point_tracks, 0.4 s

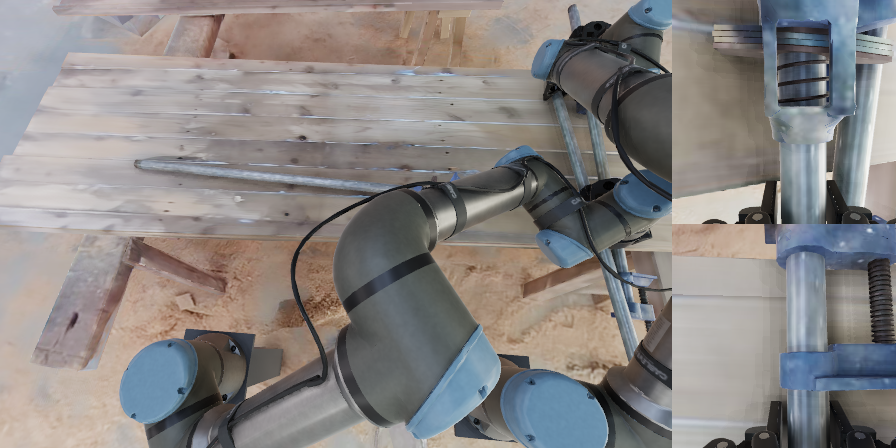R 623 -368 913, 4 11 99, 100 1 -5, 33. L 615 50 744, 46 30 83, 89 -14 -44, 33. Camera 758, -4 -36 -93
0: (584.2, 70.9, 0.794)
1: (544.1, 95.6, 0.914)
2: (563.2, 95.5, 0.912)
10: (613.2, 230.8, 0.643)
11: (614.2, 244.1, 0.732)
12: (585.5, 246.7, 0.755)

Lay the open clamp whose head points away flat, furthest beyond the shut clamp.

0: (584.2, 70.9, 0.794)
1: (550.0, 95.5, 0.914)
2: (557.3, 95.5, 0.913)
10: (613.2, 230.8, 0.643)
11: (605.0, 244.9, 0.739)
12: (594.3, 245.9, 0.748)
